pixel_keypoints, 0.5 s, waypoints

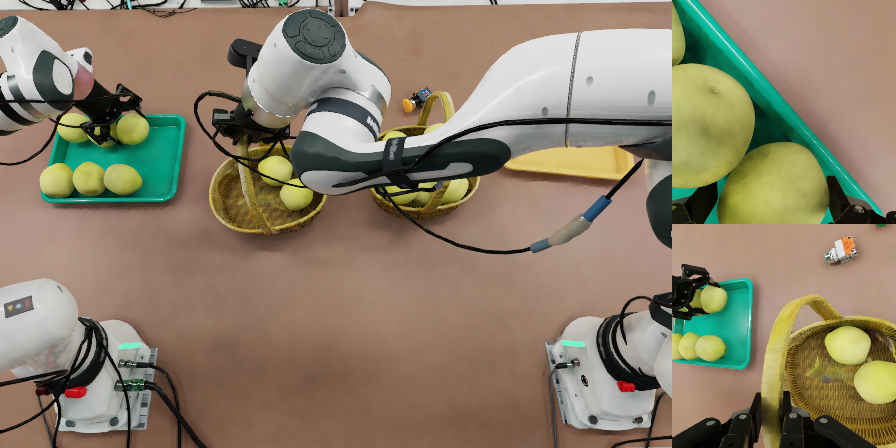R -175 -157 765, -43 14 89, 90 10 42, 20. L -525 -241 1058, 20 31 93, 63 -77 12, 89. Camera 938, -1 -35 -94

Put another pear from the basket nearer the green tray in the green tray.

R426343507404377512414379501 L256306437311324441279377444
